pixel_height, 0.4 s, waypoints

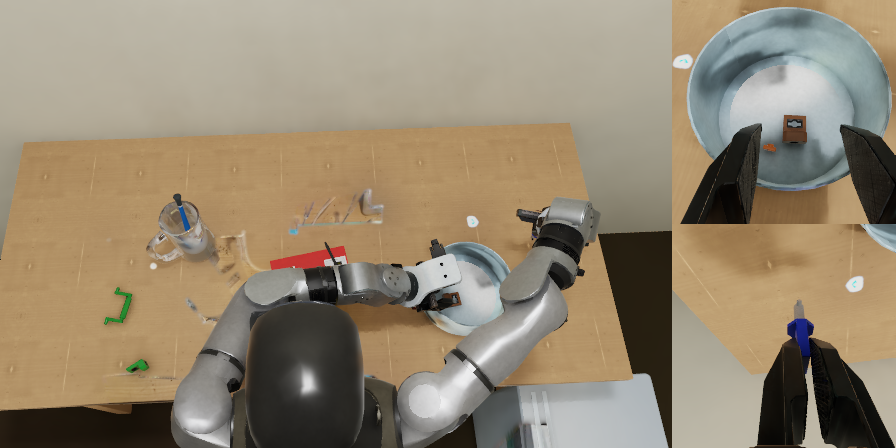R 365 894 370, 7 94 34, -98 -1 21, 6. L 206 940 277, 73 66 17, 23 -1 -97, 46. Camera 1046, 1 92 39, 100 -1 0

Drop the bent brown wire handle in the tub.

R540230152500500500494 L449288110501501500501
